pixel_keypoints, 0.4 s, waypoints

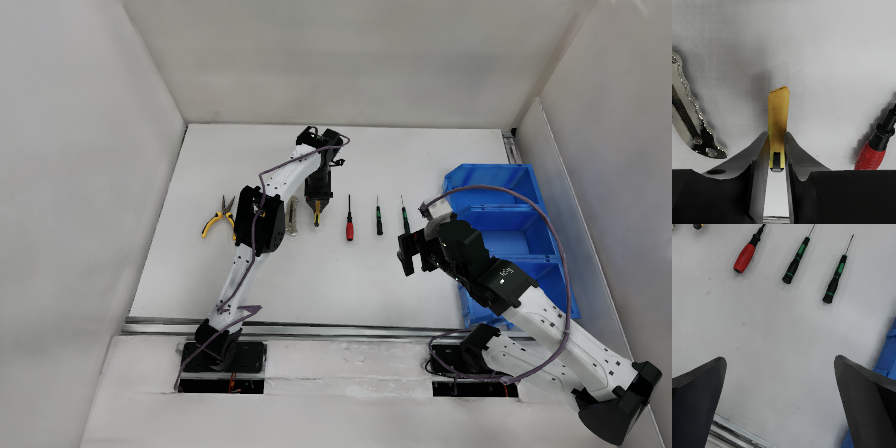R 186 51 859, -37 -37 85, 90 -38 23, 89. L -54 -49 1103, -4 43 90, 100 2 3, 14. Camera 972, 1 -50 -87

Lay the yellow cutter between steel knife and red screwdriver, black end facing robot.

R612571501559547499600518501 L484448512486477512479478511
